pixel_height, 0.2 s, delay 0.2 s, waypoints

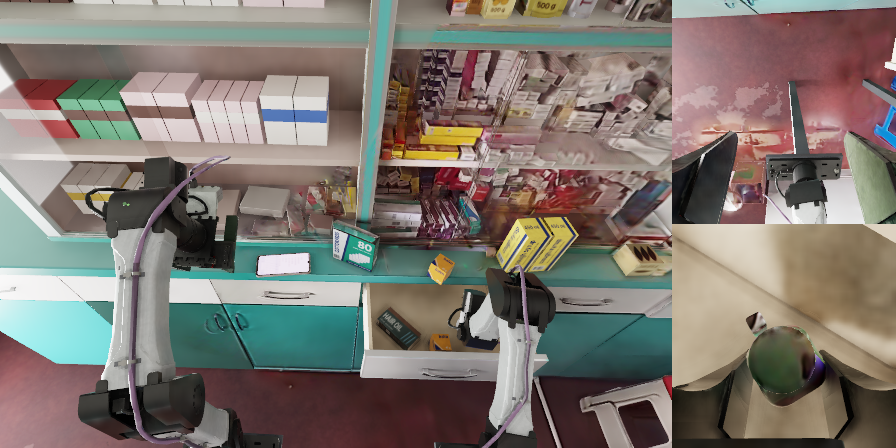R 487 998 463, 76 52 40, 50 -7 -86, 52. L -253 557 387, 4 90 44, 100 -1 -6, 87. Camera 1067, 0 75 67, 100 0 0

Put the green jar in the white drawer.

R489330052500507497494 L209265510
